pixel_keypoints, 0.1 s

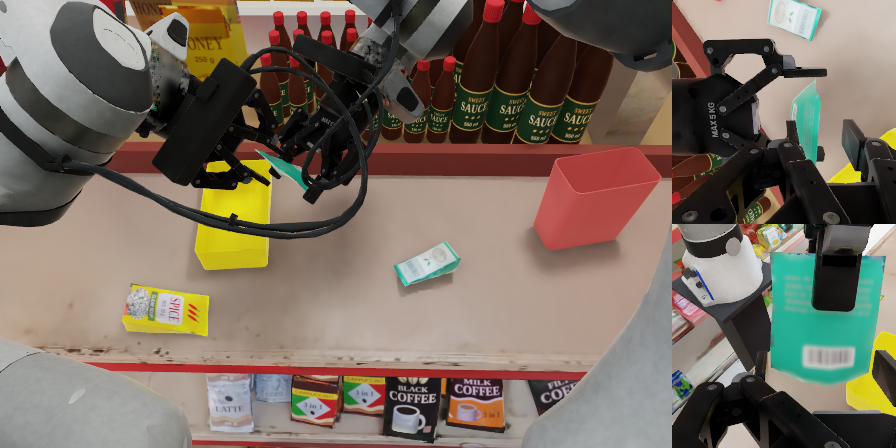R -62 -52 706, -59 81 1, -63 -47 62, 77. L -86 -77 661, 57 33 75, -58 81 8, 37. Camera 716, -2 -63 -78

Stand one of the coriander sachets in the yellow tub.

R506339500467457518444432483 L363344499431421497439402501
